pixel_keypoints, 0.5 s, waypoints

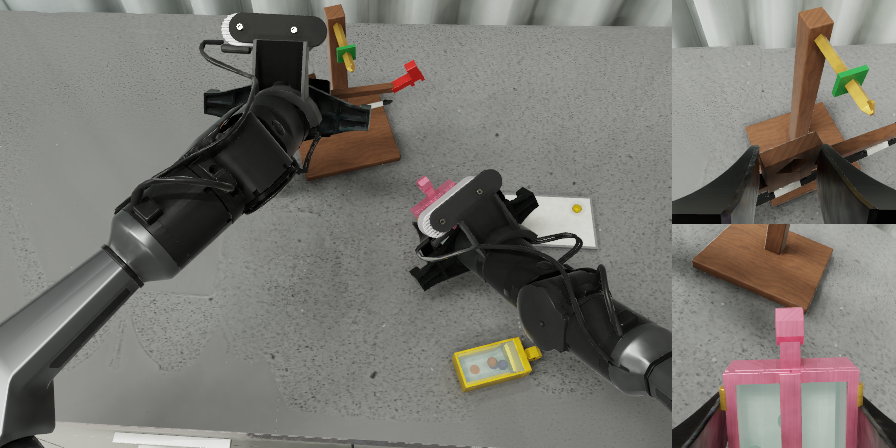R 128 -8 728, -33 -37 87, 80 -59 5, 61. L -36 -132 644, 14 -40 91, 99 10 -10, 29. Camera 715, -4 -47 -88

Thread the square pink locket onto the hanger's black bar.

R633519577579397508612384507 L437352500474308502455306498
